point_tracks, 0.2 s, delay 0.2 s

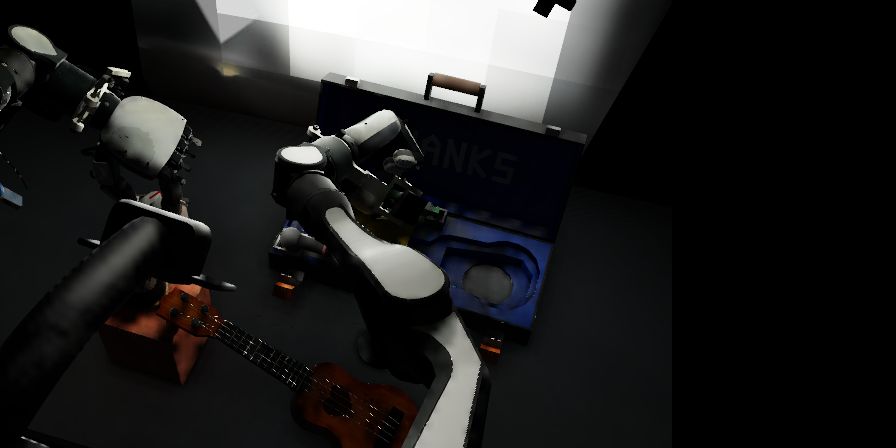R 90 -31 1160, 13 61 78, 34 -77 54, 15, tips -48 -92 64, -48 -50 68, -30 -74 2, -42 -74 -12, -52 -71 -29. L -252 -32 1125, -8 76 64, 98 17 -8, 36, tips 10 -100 78, 11 -39 80, 18 -73 14, 36 -72 6, 55 -70 -2. Camera 938, 0 -64 -77
0: (394.7, 142.4, 1.066)
1: (397.2, 211.2, 1.150)
2: (404.7, 192.3, 1.169)
3: (-0.048, -0.092, 0.064)
4: (-0.048, -0.050, 0.068)
5: (-0.030, -0.074, 0.002)
6: (-0.042, -0.074, -0.012)
7: (-0.052, -0.071, -0.029)
10: (142.9, 125.5, 1.048)
11: (169.0, 203.7, 1.123)
12: (129.1, 196.7, 1.127)
13: (0.010, -0.100, 0.078)
14: (0.011, -0.039, 0.080)
15: (0.018, -0.073, 0.014)
16: (0.036, -0.072, 0.006)
17: (0.055, -0.070, -0.002)

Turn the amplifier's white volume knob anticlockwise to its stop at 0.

0: (394.3, 146.1, 1.073)
1: (398.2, 210.0, 1.162)
2: (402.4, 199.2, 1.172)
10: (143.4, 131.0, 1.055)
11: (171.2, 208.9, 1.129)
12: (127.3, 201.1, 1.134)
14: (0.011, -0.039, 0.079)
